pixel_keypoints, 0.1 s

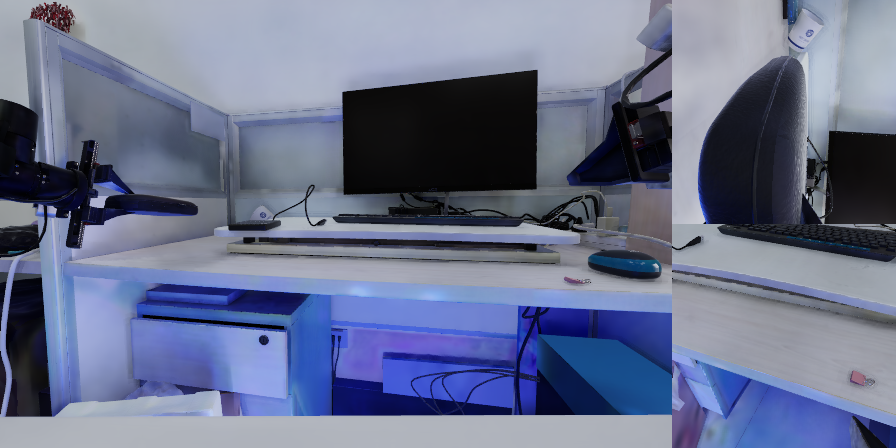R 259 -40 277, -19 23 95, 98 1 19, 88. L -372 -36 553, 30 16 94, 4 -99 16, 29. Camera 112, -1 -100 -7

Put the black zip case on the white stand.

R923309500 L221427501301442497298471502
